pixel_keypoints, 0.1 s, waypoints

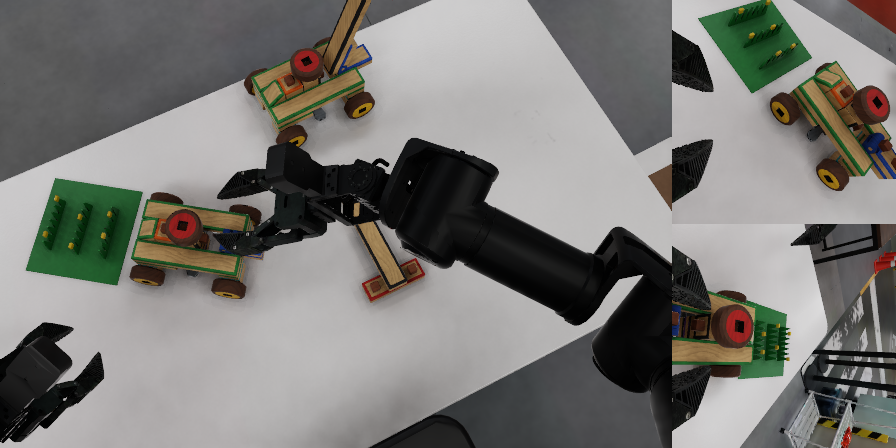R -164 -10 919, -86 12 50, 5 -95 32, 54. L -350 166 896, 17 -28 95, 71 70 8, 46. Camera 1004, 0 -31 -95

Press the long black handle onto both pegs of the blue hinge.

R505483494438493526462439523 L195749501267707501229655501
